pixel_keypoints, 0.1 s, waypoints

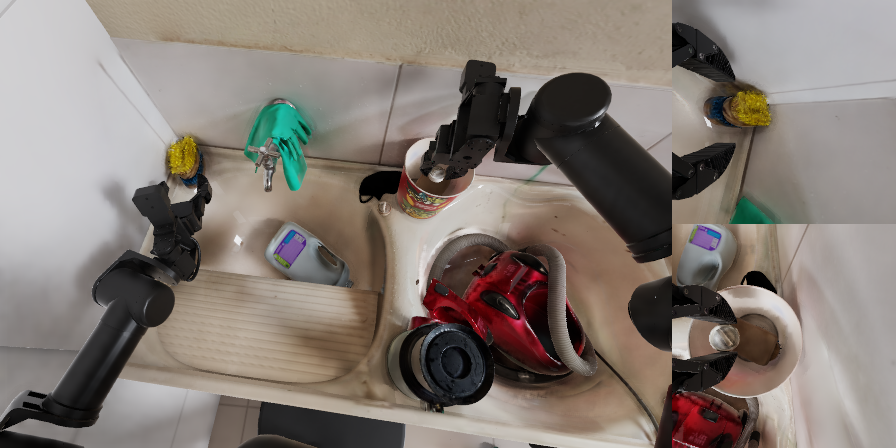R 223 -116 682, 6 16 99, 98 20 -9, 36. L -376 -103 769, -25 -72 65, 97 -23 11, 78. Camera 757, 0 -41 -91

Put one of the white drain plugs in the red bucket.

R609413607587437588603442590 L345488499370431500327445499
